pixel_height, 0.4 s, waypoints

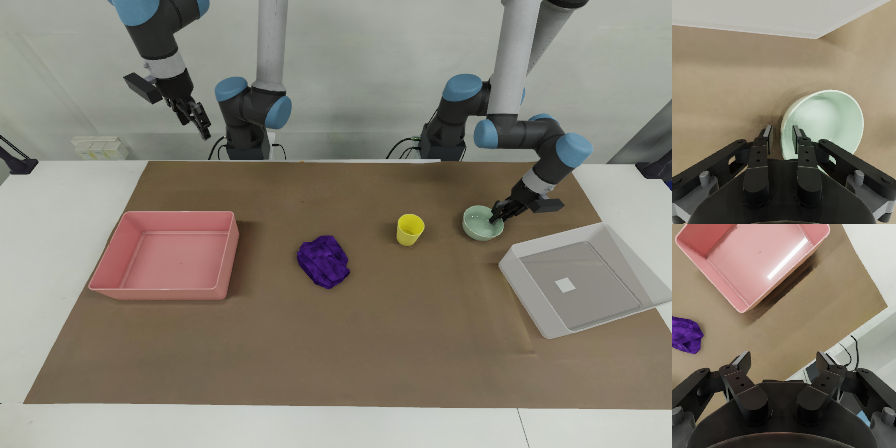R -362 497 636, -1 100 1, -77 -1 64, 85. L 515 764 541, -22 97 -6, -94 -23 -24, 27. Camera 798, 0 83 56, 100 0 0

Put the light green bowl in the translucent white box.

L508211082500500500473
